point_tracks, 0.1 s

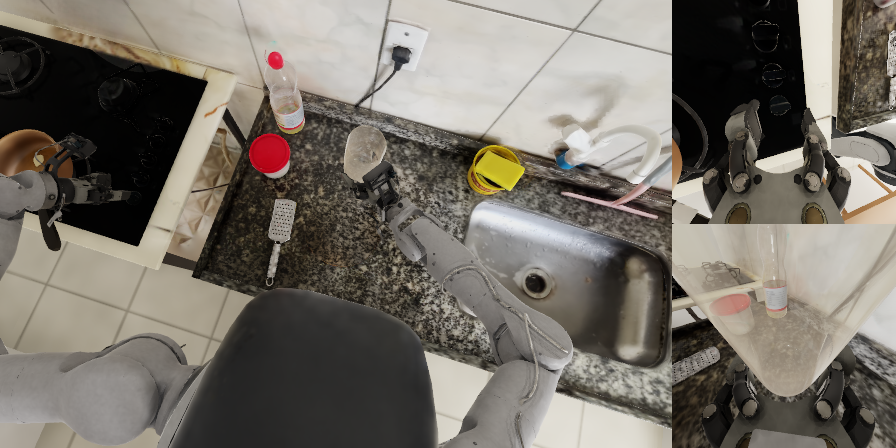R 53 -154 885, -61 -76 24, 79 -59 14, 90. L -541 -83 861, 38 -10 92, 88 34 -33, 54. Camera 943, 0 -23 -97
0: (387.1, 198.2, 0.857)
1: (339.6, 175.6, 0.877)
2: (373.5, 151.1, 0.893)
10: (63.8, 191.0, 0.751)
11: (127.5, 195.1, 0.849)
12: (107.1, 185.7, 0.873)

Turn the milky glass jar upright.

0: (385.7, 200.3, 0.879)
1: (345.5, 175.1, 0.908)
2: (366.0, 159.9, 0.917)
10: (63.8, 191.1, 0.751)
11: (127.5, 195.1, 0.849)
12: (107.0, 185.7, 0.874)
